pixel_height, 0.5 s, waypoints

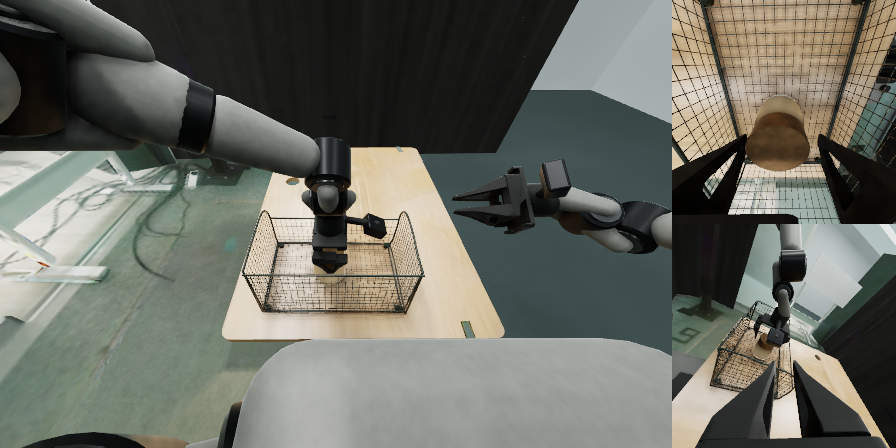R 218 272 312, -99 15 8, -1 -50 86, 22. L -12 425 322, 0 100 1, 0 1 -100, 85. Base. Camera 513, 0 72 70, 100 0 0

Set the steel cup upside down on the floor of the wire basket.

R460205241500500500502 L330225177501500500501 B500500500
